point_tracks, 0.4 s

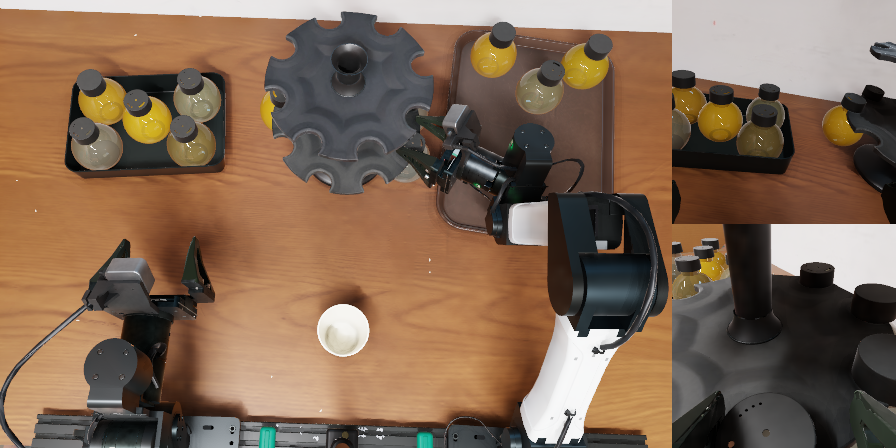R 122 -137 888, -85 -45 28, 52 -80 29, 60. L -231 32 739, 2 -91 40, 99 -4 -14, 93. Camera 905, 2 -33 -94
0: (483.0, 170.1, 0.855)
1: (400.9, 157.0, 0.876)
2: (425.3, 118.9, 0.900)
10: (146.0, 339.1, 0.691)
11: (201.5, 246.9, 0.731)
12: (120.6, 249.5, 0.747)

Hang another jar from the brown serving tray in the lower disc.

0: (489.9, 163.0, 0.861)
1: (407.1, 157.2, 0.878)
2: (426.8, 116.3, 0.900)
10: (145.9, 339.1, 0.691)
11: (201.5, 246.9, 0.731)
12: (120.5, 249.4, 0.747)
